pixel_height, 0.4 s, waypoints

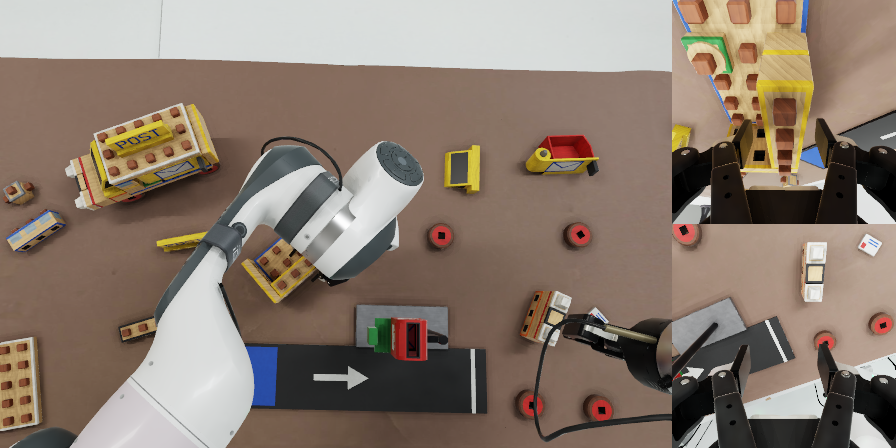R 355 588 -65, 0 100 1, 91 0 -41, 57. L -38 802 48, -37 88 -30, 66 2 -75, 58. Camera 878, 2 99 15, 100 -2 0

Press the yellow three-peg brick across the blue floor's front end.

R592340290500500500501 L300251128501501499501
